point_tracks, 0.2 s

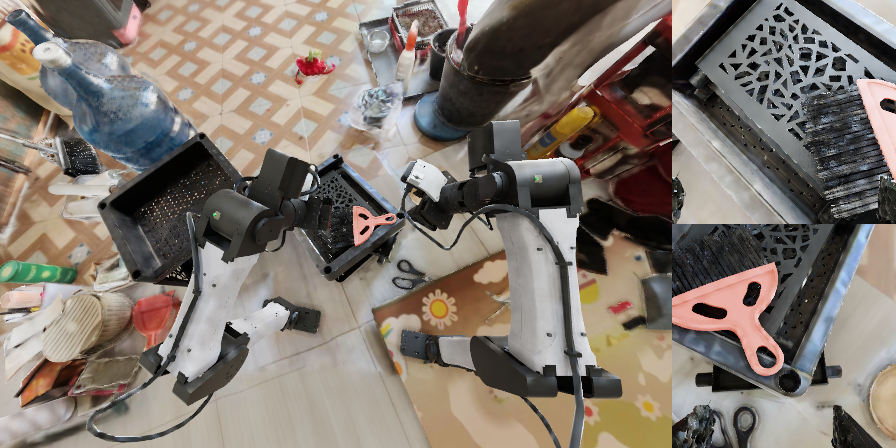R 179 -44 503, -40 3 92, 49 -84 24, 61. L -68 -40 519, 20 -15 97, 97 17 -17, 94. Camera 777, -10 -33 -94
0: (461.4, 197.5, 0.393)
1: (406.3, 219.6, 0.494)
2: (420.4, 191.2, 0.513)
10: (286.7, 212.3, 0.402)
11: (330.7, 211.3, 0.509)
12: (285.4, 203.6, 0.528)

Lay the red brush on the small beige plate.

0: (442.4, 192.5, 0.413)
1: (393.5, 220.2, 0.506)
2: (399.8, 190.9, 0.528)
